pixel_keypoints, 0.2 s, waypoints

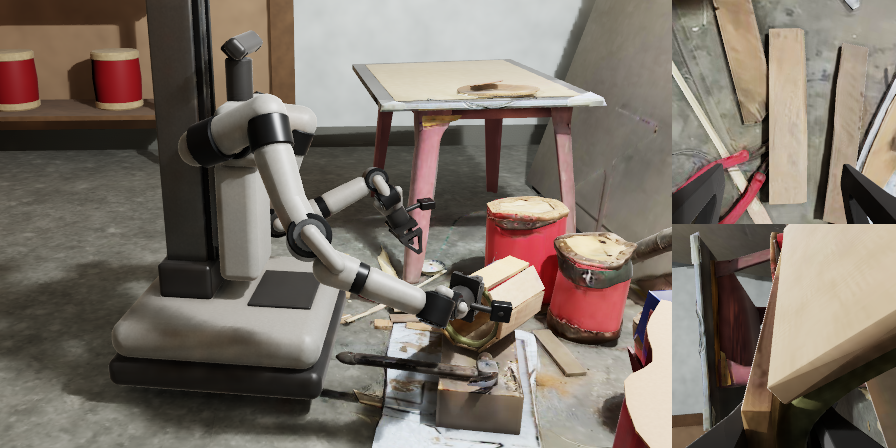R 317 133 1637, 52 -29 81, -10 92 39, 22. L 220 62 2046, 48 76 43, 28 33 -90, 61. Base. Camera 957, 0 -94 -34

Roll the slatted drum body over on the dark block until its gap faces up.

R619619506640583508638595503 L559484499584542498572524501
